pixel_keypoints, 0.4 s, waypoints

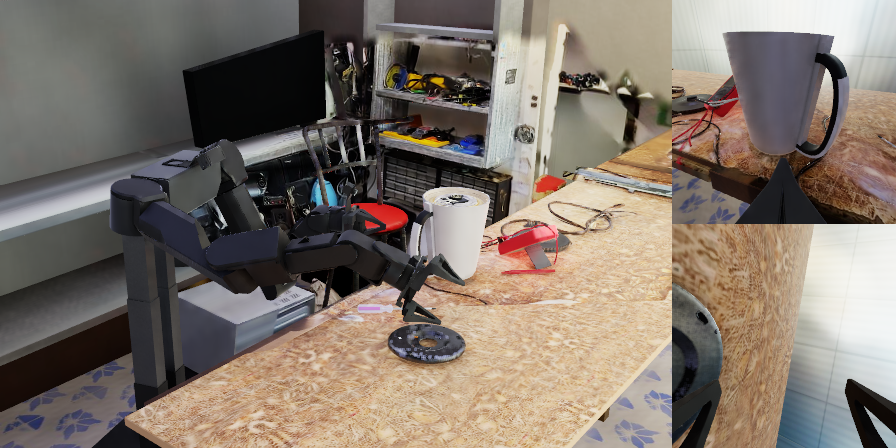R 227 157 1629, 87 48 -7, 41 -81 -42, 99. L 117 6 2056, 94 12 -32, -35 32 -88, 0. Base. Camera 820, 0 -94 -34

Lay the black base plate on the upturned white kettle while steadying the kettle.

R560576502598652502626585502 L502495500544505500546501500
